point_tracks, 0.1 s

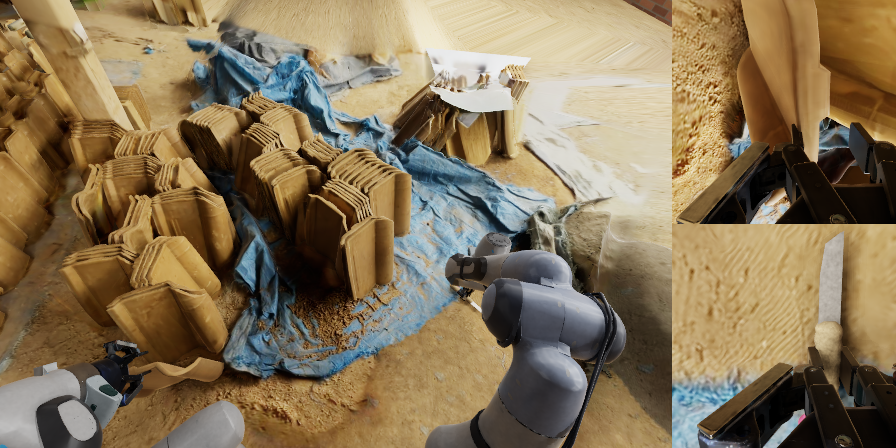R 490 272 1212, 2 66 75, -80 46 -39, 19. L -463 335 770, 10 17 98, -28 -94 19, 41. Camera 1113, -1 -66 -75
0: (475.2, 278.9, 1.122)
1: (468.8, 293.0, 1.219)
2: (462.1, 298.7, 1.204)
10: (103.0, 378.6, 0.652)
11: (141.3, 350.4, 0.775)
12: (145.5, 376.4, 0.764)

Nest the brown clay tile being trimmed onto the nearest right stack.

0: (475.2, 278.9, 1.122)
1: (467.2, 294.4, 1.216)
2: (463.8, 297.3, 1.208)
10: (107.2, 364.3, 0.668)
11: (142.9, 345.1, 0.792)
12: (146.1, 370.4, 0.774)
